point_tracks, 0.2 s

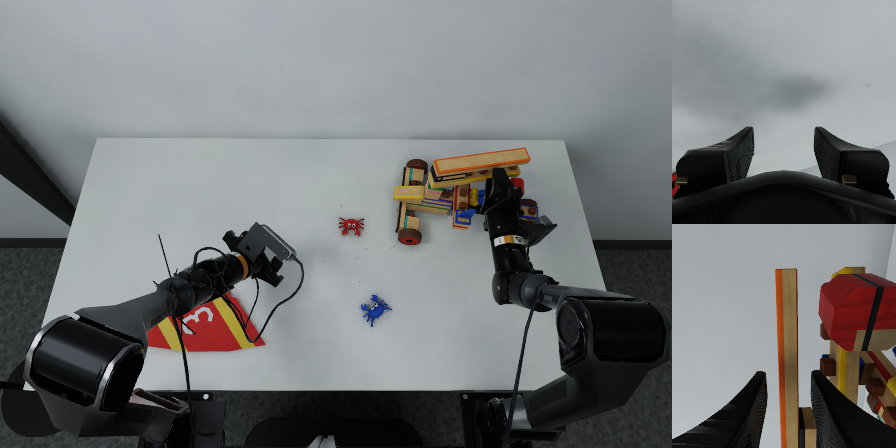R 315 -88 825, 2 -90 44, -1 44 90, 30. L -138 54 890, 33 -18 92, -75 -65 14, 52. Camera 884, 1 -42 -91
0: (506.1, 234.7, 0.773)
1: (500.9, 172.2, 0.803)
2: (492.0, 185.8, 0.848)
10: (239.6, 264.9, 0.779)
11: (258.3, 238.2, 0.895)
12: (283.1, 260.6, 0.885)

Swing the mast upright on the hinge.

0: (504.5, 227.8, 0.779)
1: (499.7, 165.8, 0.808)
2: (490.9, 179.2, 0.852)
10: (239.6, 264.9, 0.779)
11: (258.3, 238.2, 0.895)
12: (283.1, 260.7, 0.885)
